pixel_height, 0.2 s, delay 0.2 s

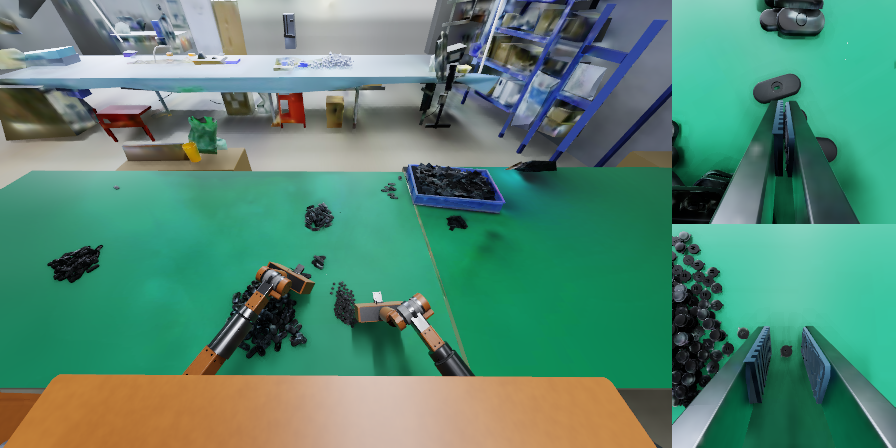R 142 808 356, -3 87 50, 100 0 7, 24. L -131 813 468, 24 86 44, 87 1 -50, 1. Base. Camera 835, 0 72 69, 100 0 0

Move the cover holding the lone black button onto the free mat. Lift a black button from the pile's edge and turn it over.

R374307028500500500499 L302278030501488501551 B500500500
